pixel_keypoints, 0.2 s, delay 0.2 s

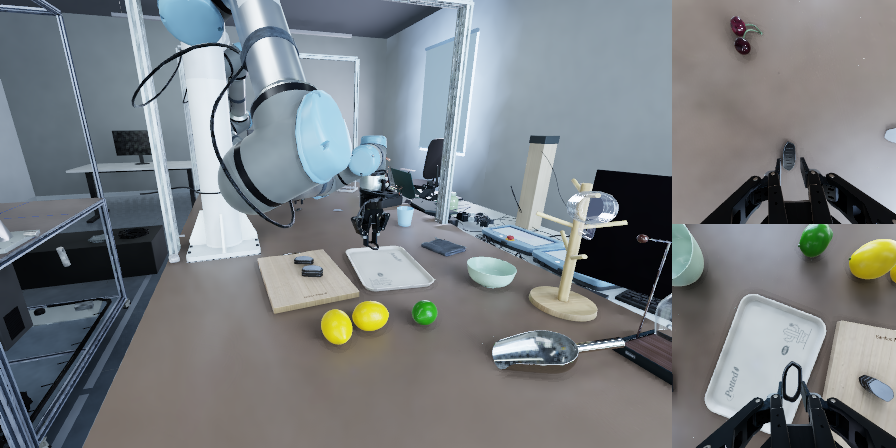R 109 56 1008, 0 95 30, -86 16 -49, 31. L -206 -123 1754, 0 95 30, 97 7 -21, 33. Camera 464, 0 -95 -31

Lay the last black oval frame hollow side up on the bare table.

R534472509535525502530527516 L462435500469468499458467501
